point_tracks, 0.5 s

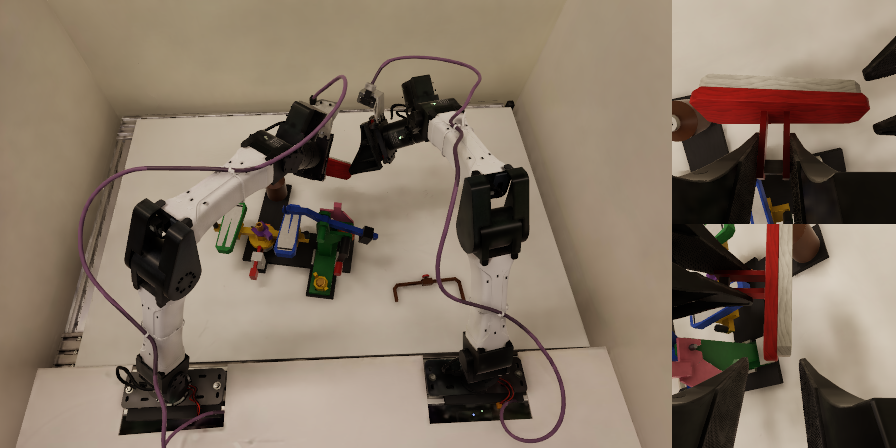R 45 -135 973, -87 20 44, 33 -43 84, 40. L -40 -125 974, 28 -18 94, 93 27 -23, 22. Camera 945, -1 -51 -86
0: (406.6, 149.6, 0.920)
1: (352.2, 168.5, 0.948)
2: (359.9, 160.0, 0.998)
10: (299.0, 171.8, 0.860)
11: (326.9, 170.8, 0.969)
12: (309.7, 166.3, 0.978)

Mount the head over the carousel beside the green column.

0: (413.6, 146.4, 0.910)
1: (358.4, 165.7, 0.937)
2: (365.7, 157.4, 0.988)
10: (298.9, 171.6, 0.858)
11: (323.9, 169.6, 0.968)
12: (312.3, 166.5, 0.974)
